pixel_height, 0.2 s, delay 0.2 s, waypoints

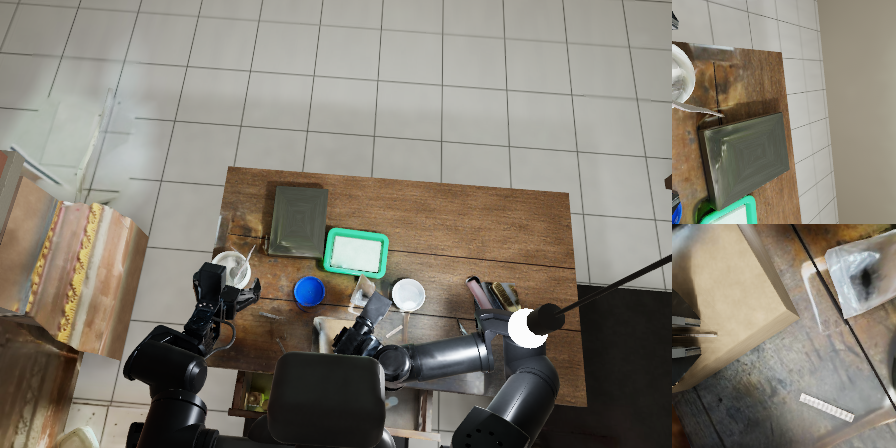R 45 1299 166, 0 100 1, 82 1 -57, 16. L -221 1143 323, 17 58 79, 97 3 -23, 107. Camera 1348, 1 93 36, 100 -1 0

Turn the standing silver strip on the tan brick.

R350352047501499499497
